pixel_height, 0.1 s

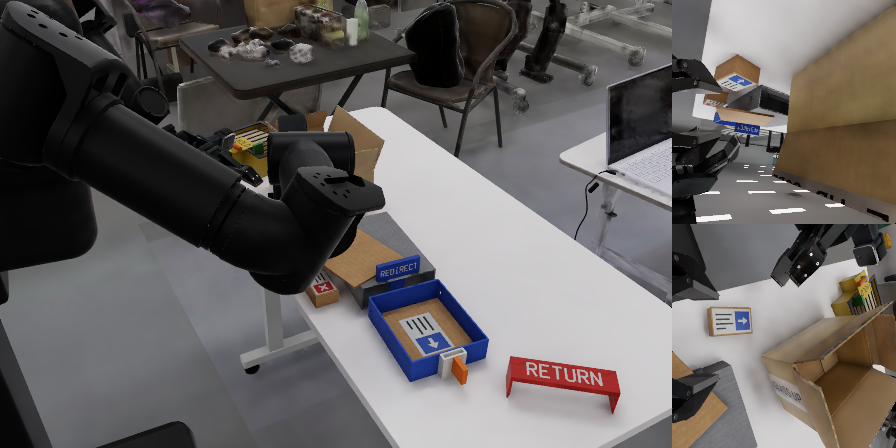R -74 642 994, -3 76 65, 100 -2 7, 72. L -174 657 1100, 86 27 -44, 27 -96 -6, 38. Camera 761, 0 56 83, 100 0 0

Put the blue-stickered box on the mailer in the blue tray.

R295219098499497501499 L251190102499503495499
